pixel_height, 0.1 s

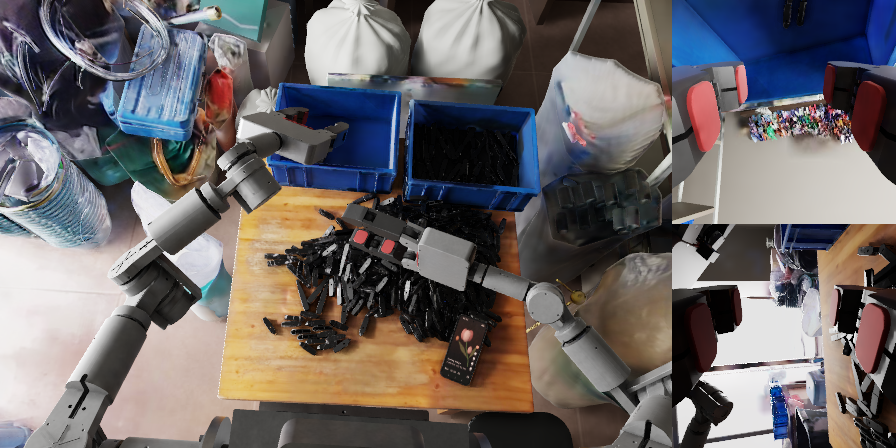R 42 1123 496, -88 17 44, 15 99 -8, 106. L -37 1096 771, 32 69 65, -89 -1 45, 94. Camera 1291, 0 91 41, 100 0 0

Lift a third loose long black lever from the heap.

R353225175500499500499 L308134217488492498512
